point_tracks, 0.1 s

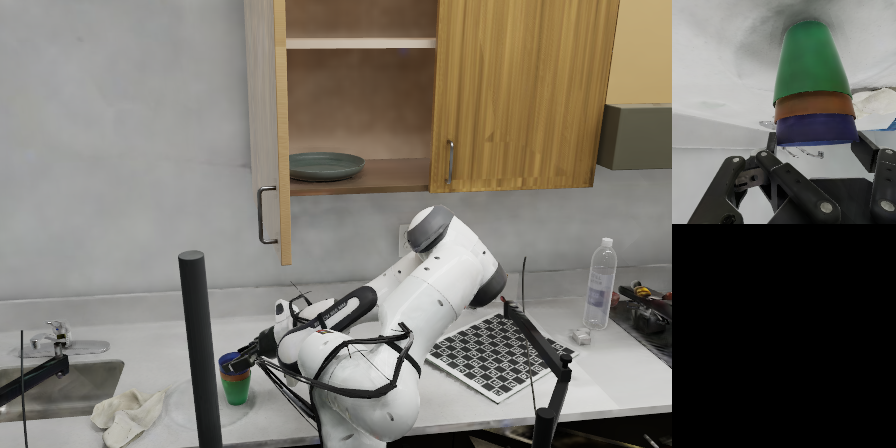R -256 340 1487, -80 42 43, -32 29 -90, 77. Camera 907, 0 -95 -32
0: (269.4, 344.7, 1.435)
1: (242.1, 351.3, 1.530)
2: (223.5, 370.8, 1.443)

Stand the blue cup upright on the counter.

0: (270.6, 329.9, 1.416)
1: (239.1, 340.9, 1.493)
2: (228.2, 352.1, 1.442)
